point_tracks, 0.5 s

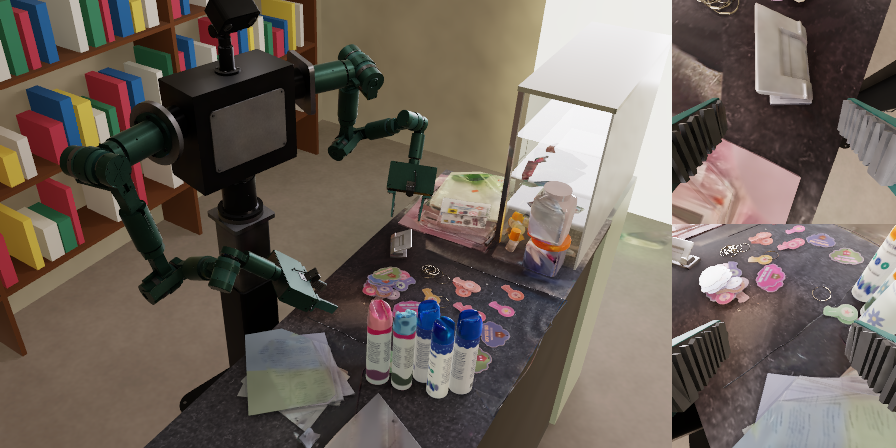R -26 184 1712, 71 39 58, 32 56 -77, 79. L 224 -29 2177, -16 99 0, -99 -16 7, 79. Base. Camera 1281, 0 -83 -56
0: (290.1, 280.4, 1.642)
1: (319.8, 284.6, 1.750)
2: (332.0, 309.6, 1.674)
10: (411.6, 178.1, 2.177)
11: (390.4, 212.6, 2.180)
12: (421.1, 217.5, 2.174)
base: (0.000, 0.000, 0.000)

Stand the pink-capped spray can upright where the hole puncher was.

0: (300.4, 295.4, 1.630)
1: (337.9, 295.2, 1.722)
2: (347.2, 321.1, 1.642)
10: (411.7, 178.2, 2.177)
11: (390.4, 212.6, 2.180)
12: (421.2, 217.5, 2.174)
